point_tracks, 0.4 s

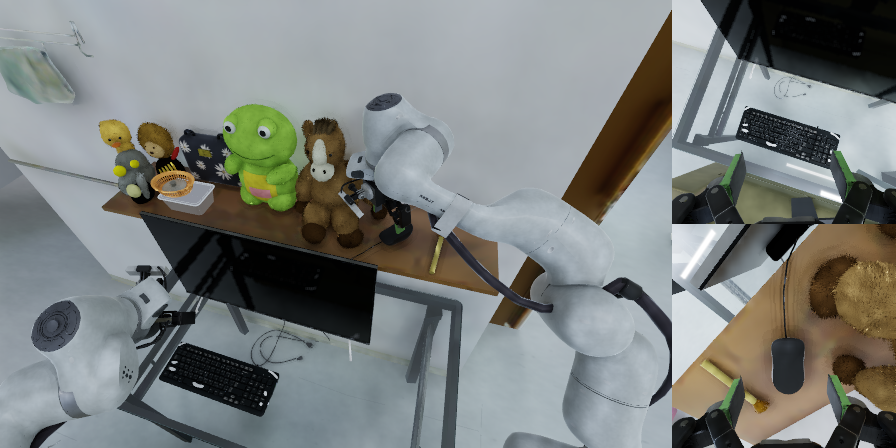R 137 -8 889, 14 65 75, -52 -60 61, 87. L -391 226 808, 1 24 97, 100 -4 0, 88. Camera 1141, -3 -70 -71
0: (387.1, 187.6, 0.799)
1: (401.1, 233.4, 0.856)
2: (376.1, 209.2, 0.922)
10: (144.4, 320.5, 0.692)
11: (195.1, 317.6, 0.808)
12: (150.2, 319.2, 0.808)

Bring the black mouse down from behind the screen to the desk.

0: (390.8, 196.4, 0.831)
1: (400.5, 239.2, 0.891)
2: (380.1, 218.7, 0.947)
